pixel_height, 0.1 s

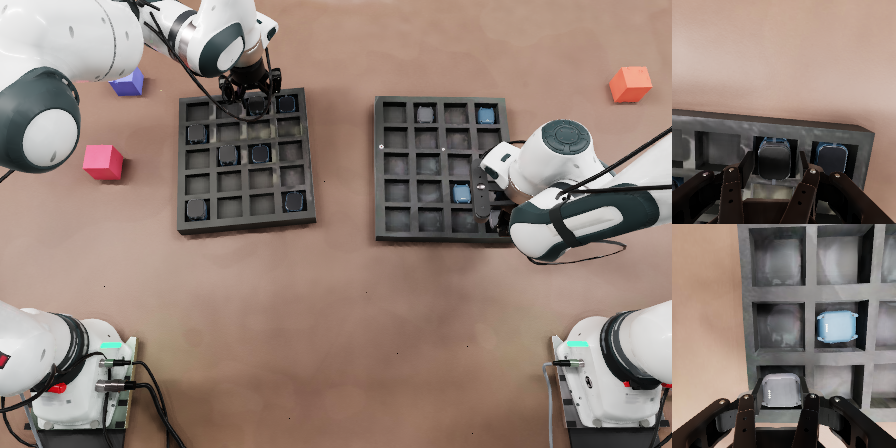R 342 982 371, 0 100 0, 2 0 100, 45. L -202 975 672, 0 100 0, 99 0 17, 57. Camera 1028, -1 94 34, 100 1 0

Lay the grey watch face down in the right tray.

R497219046500500500460 L256102054500500500501
